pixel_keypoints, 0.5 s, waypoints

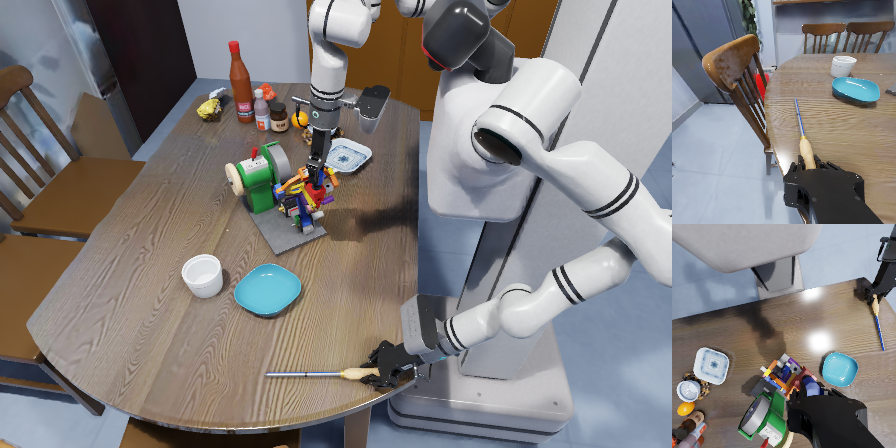R -40 -105 881, -12 62 78, -32 72 -62, 26. L 62 291 824, -70 50 51, 3 -69 72, 21. Camera 807, -1 -70 -71

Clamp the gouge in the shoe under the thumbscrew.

R487357500484417497478434502 L582665453534682463533697483
